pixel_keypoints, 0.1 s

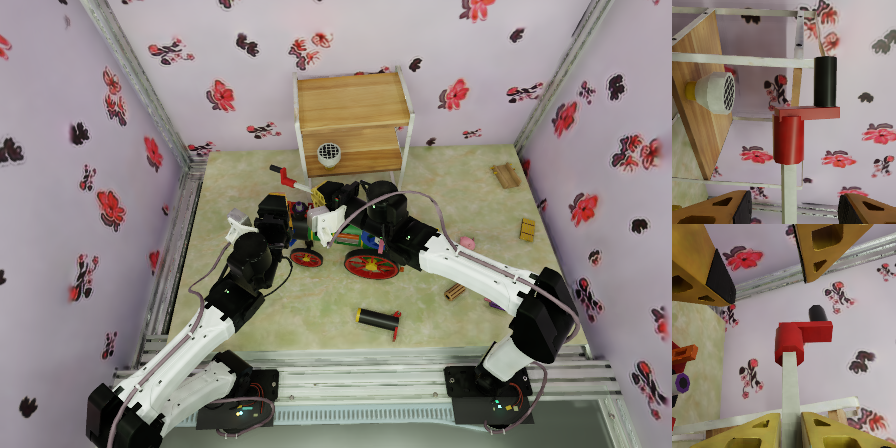R -42 -68 786, -81 -41 41, 5 -76 -65, 7. L -115 -47 775, 17 -82 54, -5 -56 -83, 39. Camera 961, -2 -53 -85

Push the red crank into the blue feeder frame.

R550476469497451453497440457 L428538505449455492451474489
